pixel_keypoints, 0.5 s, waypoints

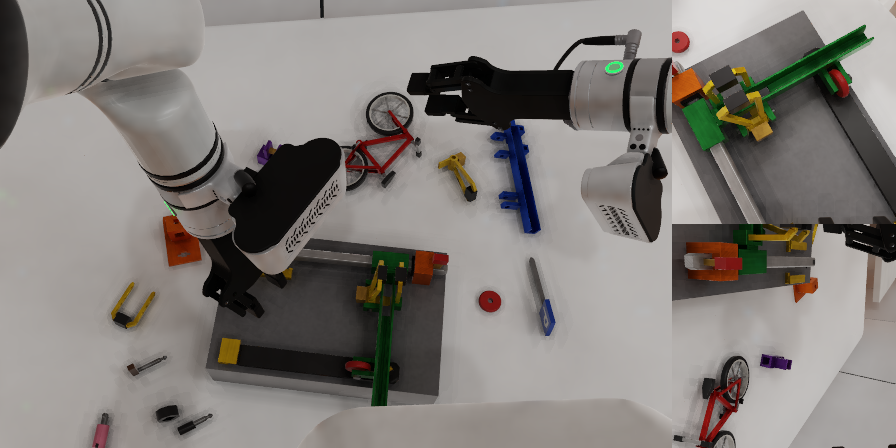R 89 -120 686, -81 -11 58, -51 -36 -78, 32. L -68 61 692, 19 53 83, -58 74 -35, 29. Camera 753, 0 -43 -91

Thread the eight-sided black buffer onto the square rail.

R722308500607329502582284497 L275588494289711493344682480
